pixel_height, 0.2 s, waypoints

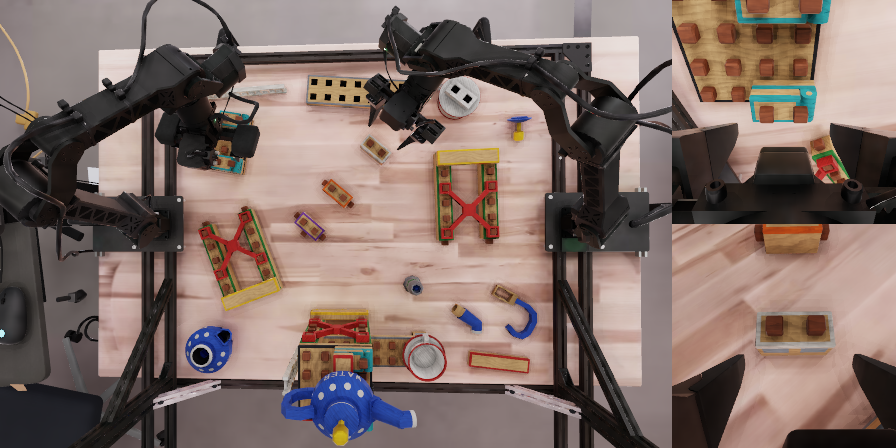R 66 801 193, -41 76 -49, -76 1 65, 75. L -282 763 146, -5 94 -35, 99 0 -17, 75. Camera 850, -5 100 0, 100 5 0

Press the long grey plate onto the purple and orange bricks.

R392128063501500499501 L220154088500501500501
